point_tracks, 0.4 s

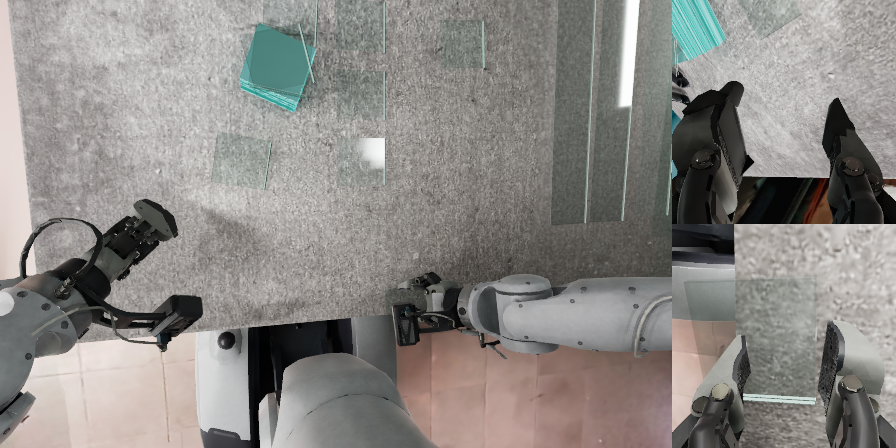R 145 147 755, -56 8 83, -13 -99 0, 47. L -250 4 509, 22 -51 83, -68 53 50, 47. Camera 711, 21 11 -97
0: (457.2, 303.2, 0.655)
1: (410.3, 313.7, 0.755)
2: (405.9, 280.9, 0.755)
10: (82.3, 283.4, 0.409)
11: (141.3, 239.5, 0.525)
12: (162.8, 213.6, 0.492)

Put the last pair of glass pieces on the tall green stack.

0: (468.0, 315.4, 0.658)
1: (418.6, 318.1, 0.761)
2: (414.6, 286.3, 0.752)
10: (82.3, 283.4, 0.408)
11: (141.2, 239.5, 0.525)
12: (163.0, 213.3, 0.492)
